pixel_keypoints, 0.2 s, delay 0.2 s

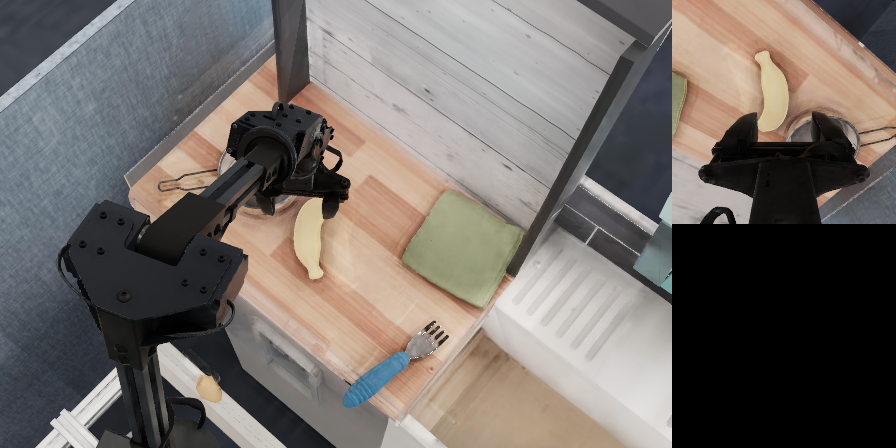R -38 -21 902, -3 41 91, -100 -9 1, 50. Camera 885, 0 -40 -92

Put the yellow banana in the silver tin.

R468411502504494502434486503
